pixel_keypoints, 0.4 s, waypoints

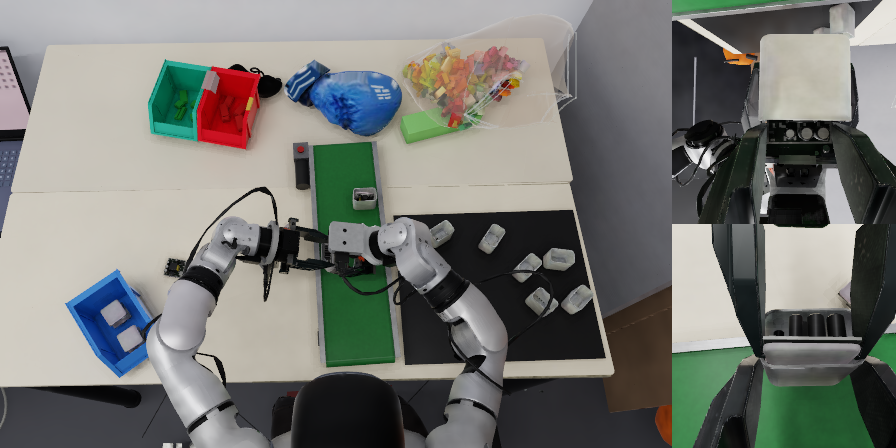R 1 58 936, -67 23 70, 2 -94 33, 46. L -13 49 907, 92 18 35, 5 -94 35, 35. Camera 1008, -1 -39 -92

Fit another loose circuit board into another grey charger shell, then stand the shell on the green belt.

R551529501500571503501529498 L425524500494513504491571498
